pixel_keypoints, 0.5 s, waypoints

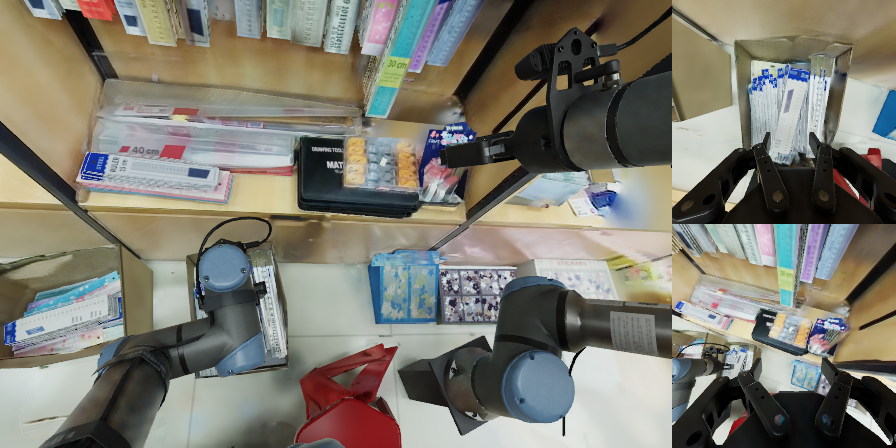R 192 -106 505, -34 -9 94, 92 -25 31, 88. L -236 185 811, -21 38 90, 94 -19 29, 61. Camera 1159, 18 -38 -91

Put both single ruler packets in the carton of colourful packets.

L402615650419626625391628639
